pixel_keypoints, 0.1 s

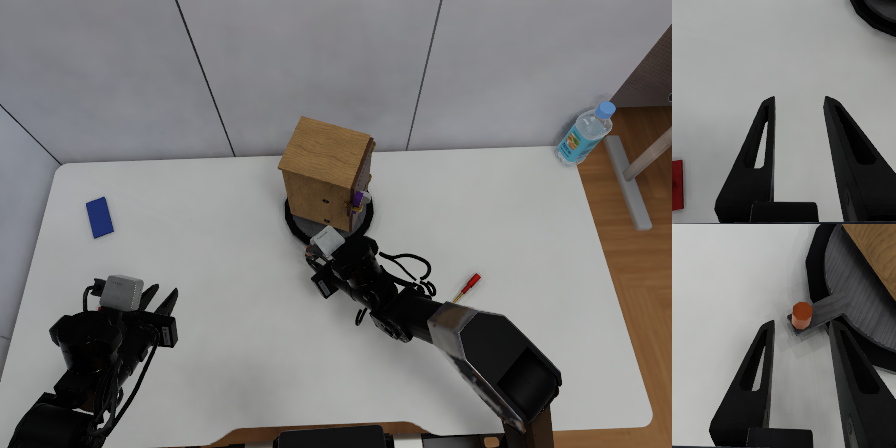R -34 59 872, -57 -31 76, 72 -63 29, 35. L -275 111 722, 17 -53 83, 98 18 -9, 32. Camera 879, -1 -42 -91

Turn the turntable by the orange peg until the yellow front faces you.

R517581519470561517493530518 L286689500345608499311599500
